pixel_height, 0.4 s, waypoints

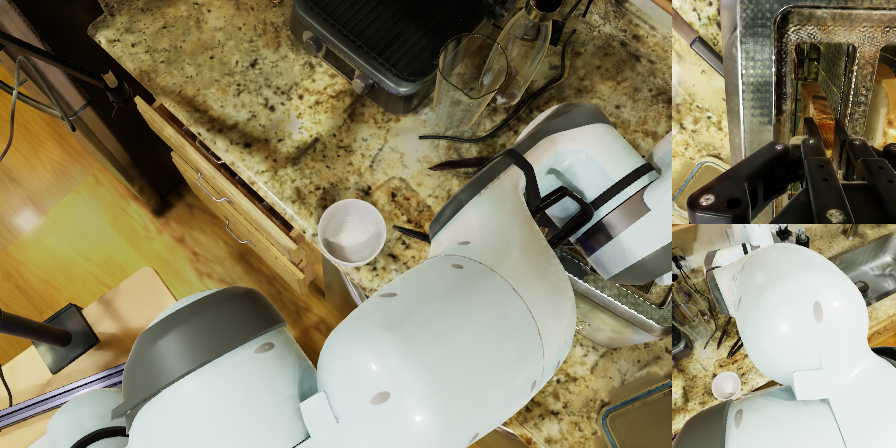R 355 823 204, 5 100 -2, 53 -1 85, 14. Camera 1018, 0 96 28, 100 0 0

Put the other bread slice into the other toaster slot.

R600248196500500500504
